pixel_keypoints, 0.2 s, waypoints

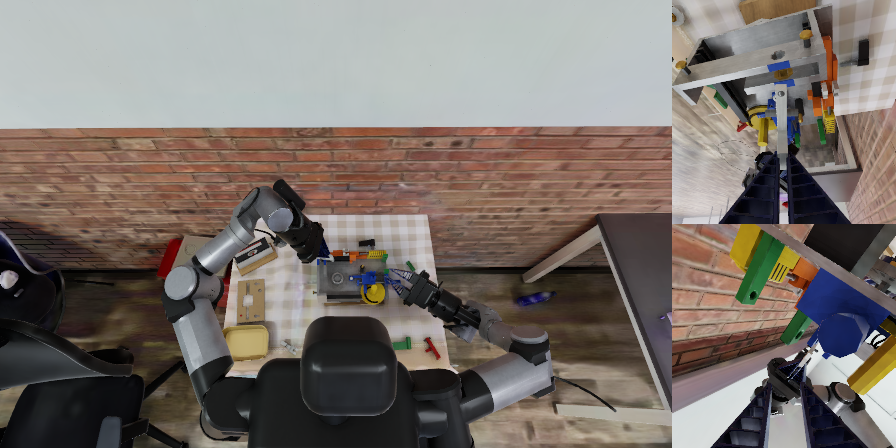R 172 159 1090, -84 -51 18, -49 86 16, 26. L -27 95 1038, 43 49 76, 21 -87 44, 8. Camera 1296, 0 -45 -89

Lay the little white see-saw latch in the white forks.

R586605500558563499549585501 L478514508497537507496545511
